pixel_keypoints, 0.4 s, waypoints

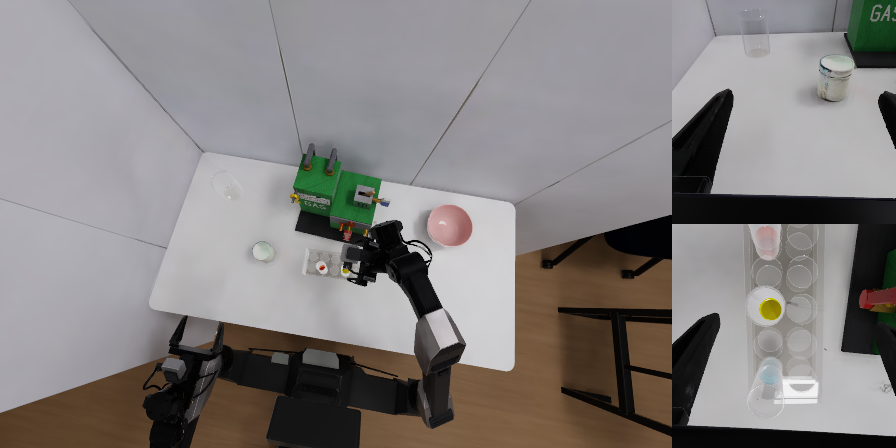R 52 108 797, -54 10 83, 19 -95 24, 98. L -359 269 742, 18 -94 28, 98 18 -3, 98. Camera 952, 0 -27 -96

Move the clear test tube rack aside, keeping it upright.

R539554520510588514514528517
